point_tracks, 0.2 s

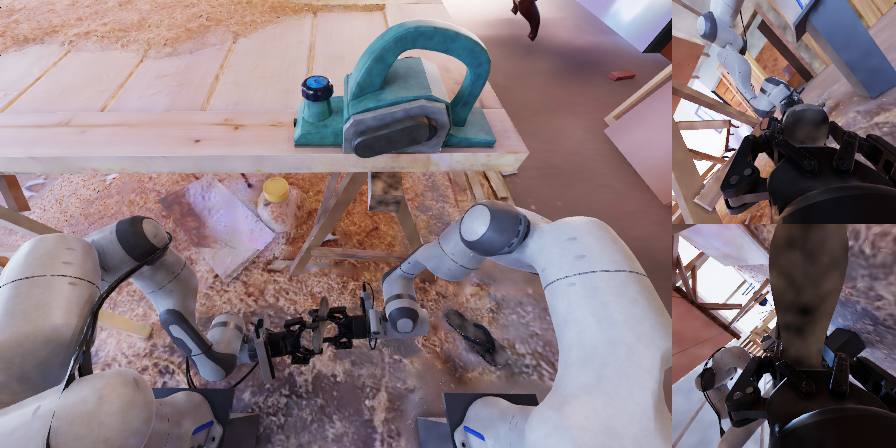R -54 349 889, -98 13 14, 16 97 21, 76. L -47 357 843, 99 -14 -1, 14 97 21, 88. Camera 1151, -1 -55 -84
0: (355.7, 327.0, 0.872)
1: (317.1, 316.8, 0.879)
2: (322.0, 342.4, 0.899)
10: (283.2, 343.3, 0.844)
11: (323.6, 353.0, 0.854)
12: (318.4, 322.8, 0.832)

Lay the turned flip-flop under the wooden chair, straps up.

0: (356.1, 327.5, 0.871)
1: (318.6, 322.4, 0.882)
2: (321.3, 337.4, 0.894)
10: (284.3, 343.0, 0.846)
11: (324.6, 352.8, 0.855)
12: (319.4, 322.6, 0.833)
